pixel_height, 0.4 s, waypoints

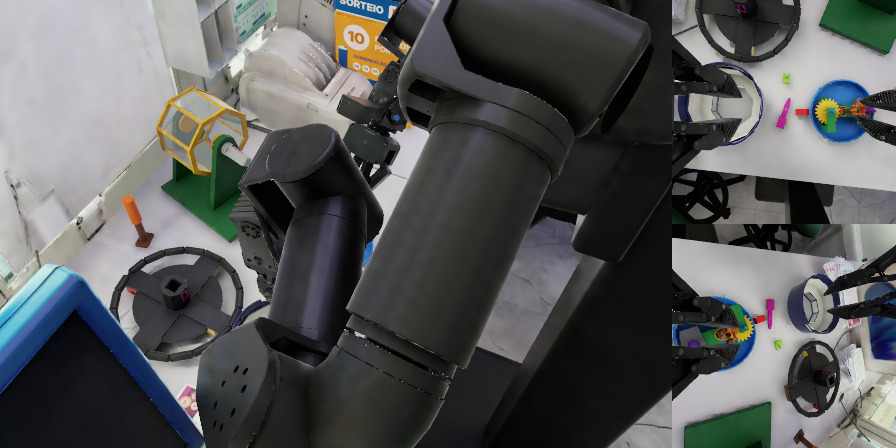R 4 746 643, -43 76 -50, -77 -1 64, 22. L -67 714 448, 3 100 8, 94 0 -35, 28. Camera 847, 0 77 64, 100 0 0

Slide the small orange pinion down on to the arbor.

R338218093501501499489 L289300133500500500501
